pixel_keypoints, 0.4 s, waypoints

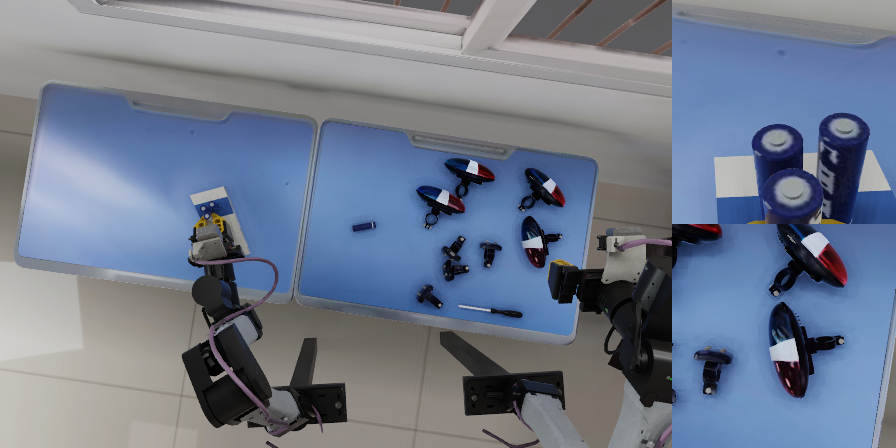R 408 66 912, -1 -45 89, 100 -4 -1, 94. L -257 -9 1171, -22 -93 28, 97 -23 1, 13. Camera 1217, 0 -4 -100

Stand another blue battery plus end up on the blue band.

R789627500716563500791559500 L386575500381491501372493501
